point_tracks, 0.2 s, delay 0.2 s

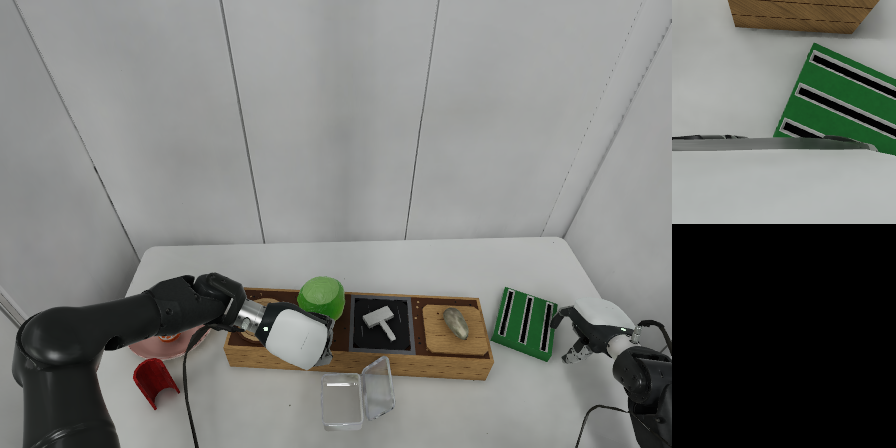R 468 245 854, -46 58 68, 6 -74 67, 61, tips -63 111 176, -56 195 166, -41 122 106, -58 127 97, -85 124 93. L -33 231 796, 35 18 92, 80 46 -39, 9, tips -6 138 182, -6 166 177, 5 124 115, 24 129 113, 45 130 116. Camera 834, -1 -74 -68
0: (613.2, 317.4, 0.772)
1: (566.7, 360.4, 0.826)
2: (554.6, 324.0, 0.881)
3: (-0.063, 0.111, 0.176)
4: (-0.056, 0.195, 0.166)
5: (-0.041, 0.122, 0.106)
6: (-0.058, 0.127, 0.097)
7: (-0.085, 0.124, 0.093)
10: (291.4, 349.0, 0.685)
11: (324.8, 346.9, 0.790)
12: (313.3, 338.4, 0.801)
13: (-0.006, 0.138, 0.182)
14: (-0.006, 0.166, 0.177)
15: (0.005, 0.124, 0.115)
16: (0.024, 0.129, 0.113)
17: (0.045, 0.130, 0.116)

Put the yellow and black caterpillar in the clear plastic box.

0: (606.5, 313.4, 0.764)
1: (564.8, 359.9, 0.819)
2: (547.1, 318.5, 0.874)
10: (311.4, 375.2, 0.684)
11: (341.1, 371.2, 0.789)
12: (333.8, 363.7, 0.797)
